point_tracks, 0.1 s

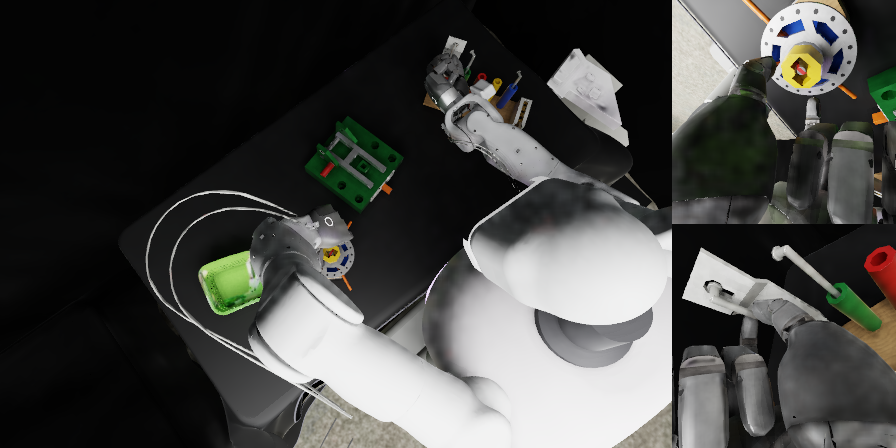R 283 -416 1141, 30 -92 24, 95 31 0, 3, tips -37 -90 189, -36 -100 190, -22 -78 94, -2 -80 88, 17 -86 79. L -16 61 1044, -10 32 94, 64 -70 31, 51, tips -57 67 193, -56 129 193, -27 82 91, -7 83 86, 12 89 76. Camera 1208, -1 -20 -98
0: (438.0, 98.1, 1.113)
1: (445.6, 55.3, 1.141)
2: (454.4, 58.1, 1.141)
3: (-0.037, -0.090, 0.189)
4: (-0.036, -0.100, 0.190)
5: (-0.022, -0.078, 0.094)
6: (-0.002, -0.080, 0.088)
7: (0.017, -0.086, 0.079)
10: (334.0, 235.0, 0.931)
11: (338.8, 239.6, 1.055)
12: (318.6, 262.2, 1.033)
13: (-0.057, 0.067, 0.193)
14: (-0.056, 0.129, 0.193)
15: (-0.027, 0.082, 0.091)
16: (-0.007, 0.083, 0.086)
17: (0.012, 0.089, 0.076)

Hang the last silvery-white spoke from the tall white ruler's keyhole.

0: (438.4, 97.6, 1.114)
1: (446.6, 54.9, 1.142)
2: (454.2, 57.4, 1.142)
10: (334.0, 235.0, 0.931)
11: (339.1, 239.4, 1.056)
12: (318.2, 262.7, 1.033)
